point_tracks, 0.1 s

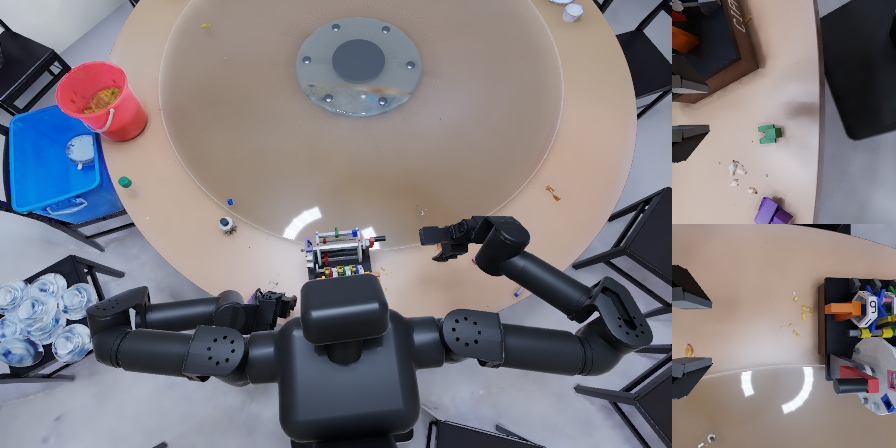R 310 80 1066, -24 34 91, -9 -94 32, 43. L -157 242 1119, 17 1 99, -96 -20 17, 29. Camera 1258, -2 -33 -94
0: (457.8, 238.4, 0.956)
1: (437.9, 259.8, 1.056)
2: (434.2, 240.2, 1.076)
10: (274.9, 307.1, 1.001)
11: (280.6, 296.7, 1.123)
12: (294.7, 300.3, 1.115)

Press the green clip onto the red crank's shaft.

0: (457.9, 238.3, 0.956)
1: (438.0, 259.9, 1.055)
2: (434.3, 240.0, 1.076)
10: (273.9, 312.0, 1.020)
11: (277.4, 302.7, 1.142)
12: (291.9, 305.3, 1.136)
